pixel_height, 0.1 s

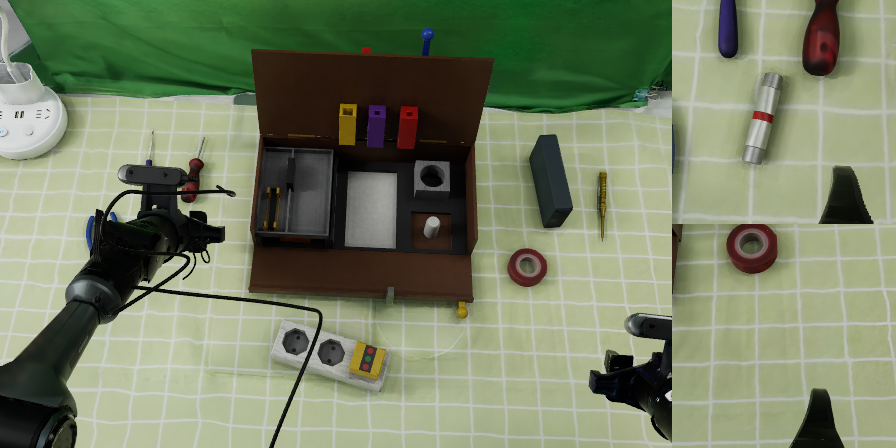R 354 852 213, 3 82 57, 100 1 -6, 47. L -214 929 427, 7 85 53, 100 -5 -6, 41. Camera 1027, 0 91 42, 100 0 0

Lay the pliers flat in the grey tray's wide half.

R634362174499500500501 L158239089508495500501
